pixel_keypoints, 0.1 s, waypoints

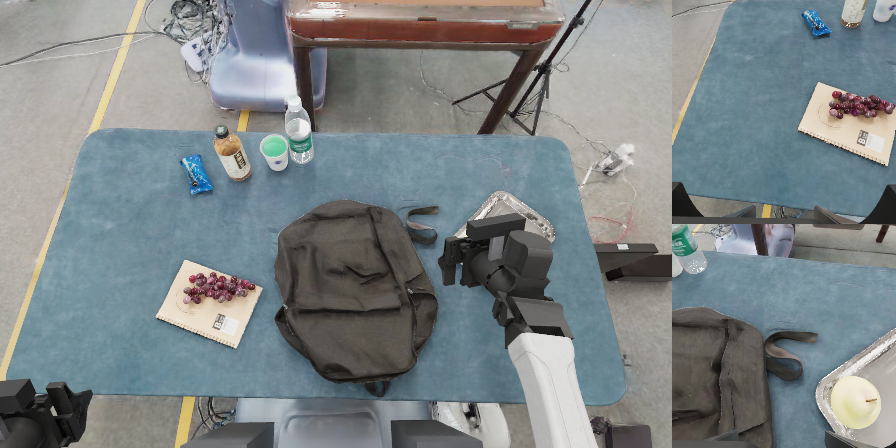R 254 75 745, -19 -41 89, 98 -16 14, 74. L -426 281 575, -11 -40 91, 99 -4 10, 50. Camera 878, 0 -38 -92

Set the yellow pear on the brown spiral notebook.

R688598479637544487679542474 L183868500257758500214763500
